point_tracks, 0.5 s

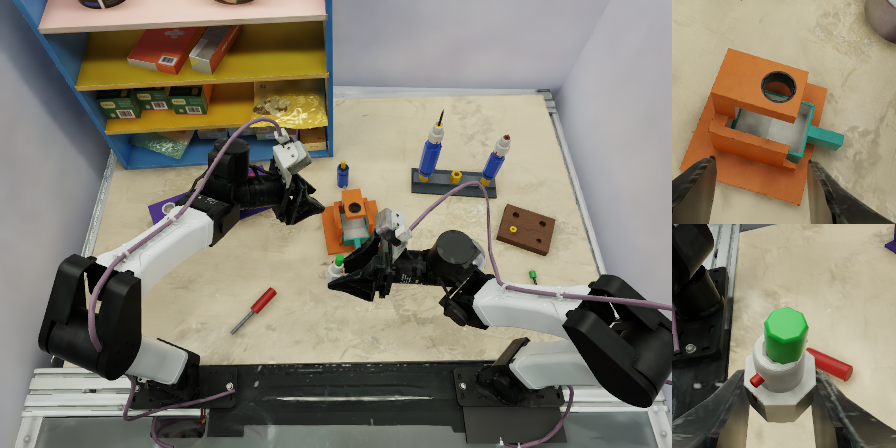R 0 87 815, -100 -7 -2, 4 -76 65, 28. L -41 -52 914, 87 -15 47, 42 73 -54, 43. Camera 949, 0 -49 -87
0: (405.2, 279.3, 0.818)
1: (335.2, 286.7, 0.799)
2: (336.2, 263.5, 0.831)
10: (255.5, 205.3, 0.857)
11: (321.2, 208.8, 0.897)
12: (308.4, 185.9, 0.931)

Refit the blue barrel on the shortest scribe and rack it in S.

0: (405.3, 279.3, 0.818)
1: (335.5, 279.8, 0.808)
2: (336.0, 270.0, 0.822)
10: (263.0, 193.4, 0.910)
11: (324.8, 195.3, 0.950)
12: (312.3, 172.9, 0.980)
